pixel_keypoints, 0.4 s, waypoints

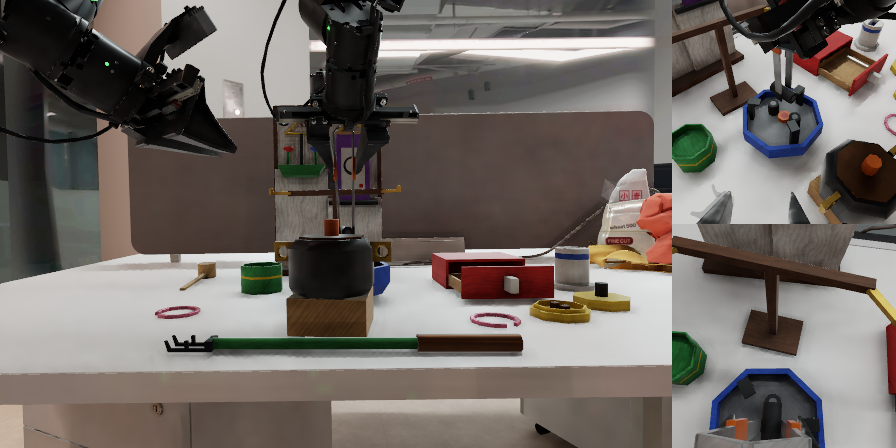R 11 -79 560, -4 69 73, 100 -2 8, 29. L -125 -83 440, 65 39 65, 70 1 -71, 28. Camera 118, -2 -100 -3

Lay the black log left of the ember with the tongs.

R497306496481428498507428496 L267277500395379497370387504
